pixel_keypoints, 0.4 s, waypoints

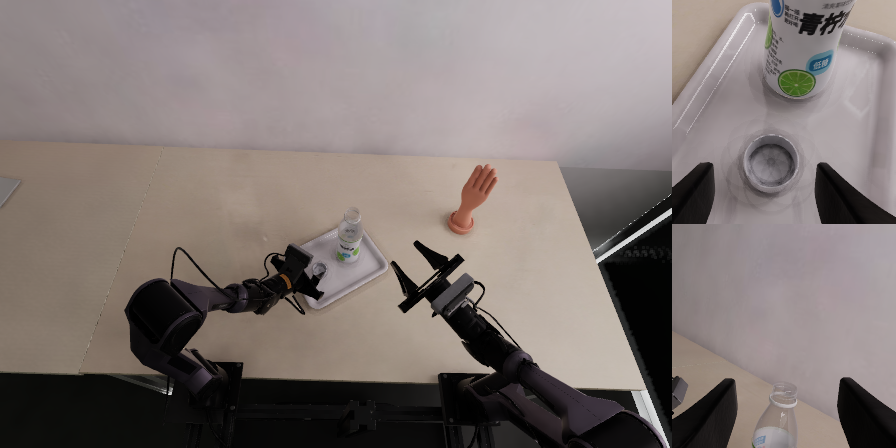R 148 67 737, -64 -74 21, 77 -61 18, 59. L -66 122 967, 47 -16 87, 77 56 -32, 59. Camera 951, 3 -53 -85

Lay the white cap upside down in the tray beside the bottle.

R612617500556568499586530501 L428606427475589423449559427
